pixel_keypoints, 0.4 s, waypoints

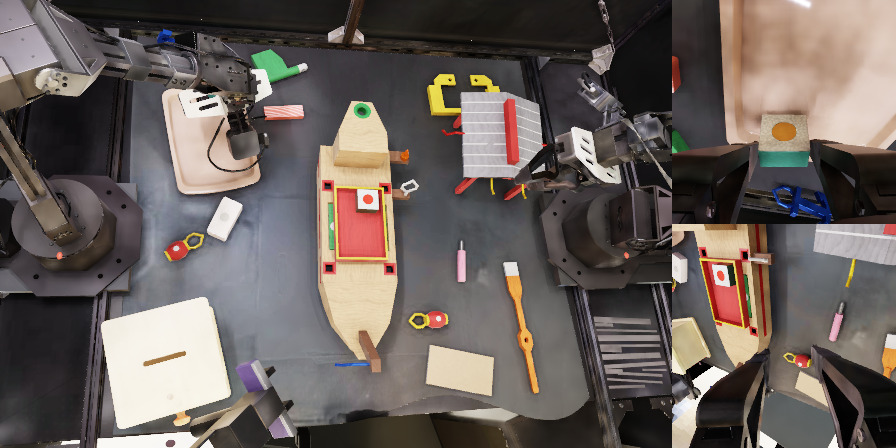R 291 -65 754, -67 21 71, 74 18 65, 32. L -218 -235 919, -33 -10 94, -89 35 -28, 35. Camera 861, 18 -31 -93

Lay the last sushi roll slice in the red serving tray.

R773400500681430499700443503 L395280447384304461393297450
